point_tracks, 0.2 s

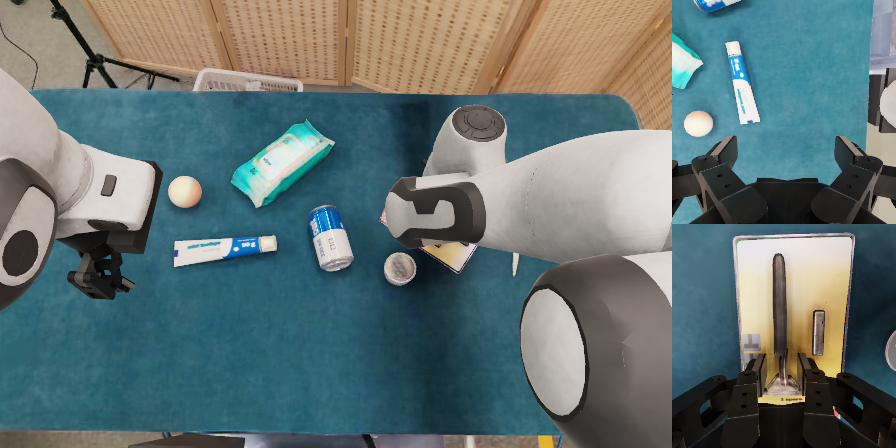R 188 -14 906, 0 37 93, -60 75 -30, 28. L -259 34 583, 2 39 92, -7 92 -38, 85. Camera 858, 0 -37 -93
0: (443.6, 190.7, 0.794)
1: (436.6, 208.3, 0.913)
2: (423.8, 226.0, 0.899)
10: (84.6, 212.1, 0.472)
11: (123.7, 290.3, 0.563)
12: (143.4, 213.1, 0.603)

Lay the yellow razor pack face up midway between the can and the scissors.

0: (446.7, 184.4, 0.773)
1: (444.5, 195.7, 0.897)
2: (420.5, 229.1, 0.871)
